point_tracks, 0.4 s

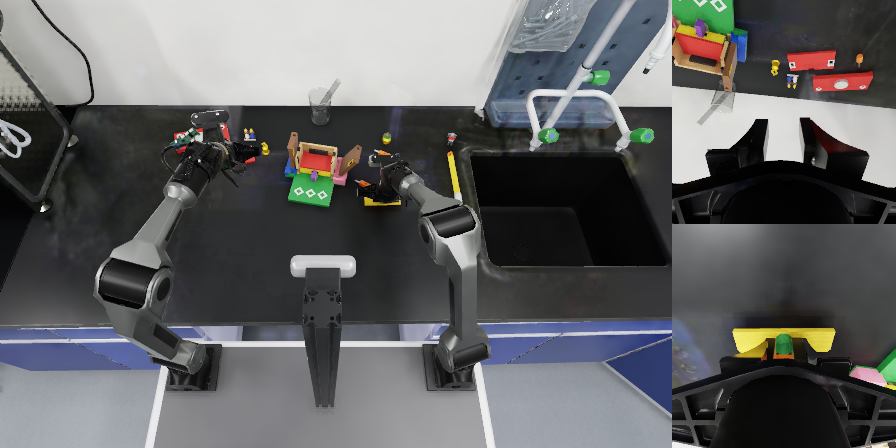R 137 -76 1196, -3 18 98, -100 2 -3, 16. L -249 -169 982, 0 -22 98, -100 10 2, 29. Camera 1038, 2 -50 -87
0: (389.8, 186.4, 1.078)
1: (389.5, 197.6, 1.196)
2: (377.2, 197.8, 1.195)
10: (216.9, 155.8, 0.864)
11: (220.6, 153.9, 0.982)
12: (241.2, 151.8, 0.981)

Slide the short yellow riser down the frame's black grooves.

0: (390.0, 184.5, 1.070)
1: (386.9, 195.8, 1.189)
2: (380.0, 195.9, 1.188)
10: (216.9, 155.8, 0.864)
11: (220.5, 153.9, 0.982)
12: (241.4, 151.8, 0.981)
